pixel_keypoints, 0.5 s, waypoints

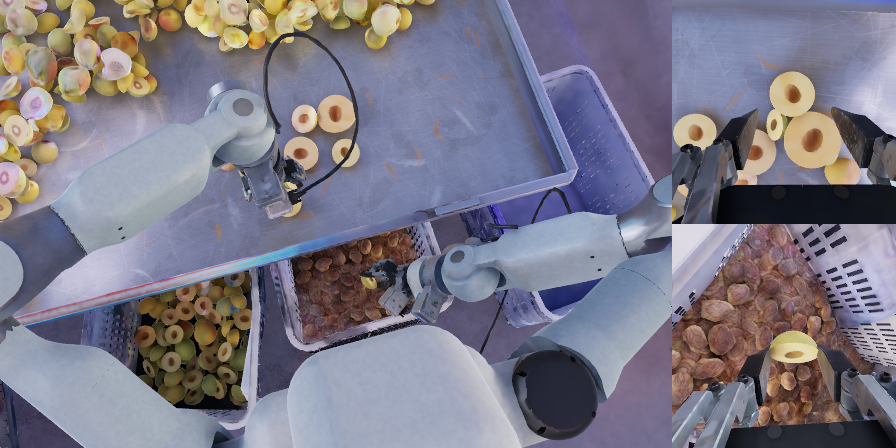R 75 121 1189, -54 11 83, -71 -59 -38, 41. L -101 -56 1010, 10 24 97, -93 36 0, 66. Camera 1438, 0 -27 -96

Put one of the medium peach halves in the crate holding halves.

R562575528537587525520568527 L436431530429473526468451526
